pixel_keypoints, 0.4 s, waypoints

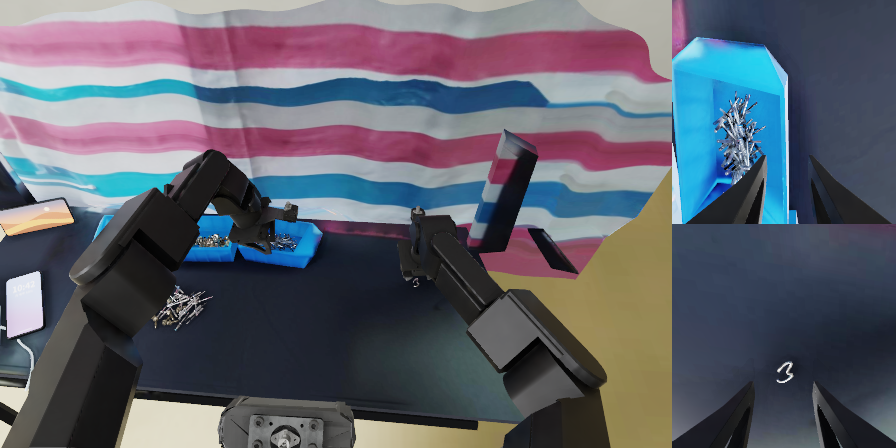R 173 107 1000, -2 56 83, 100 -4 6, 42. L -142 43 992, 32 62 71, -15 78 -61, 29. Camera 883, 3 -62 -79

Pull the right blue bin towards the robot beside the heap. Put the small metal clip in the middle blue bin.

R590546522567590518592585521 L412487528433556524439525527
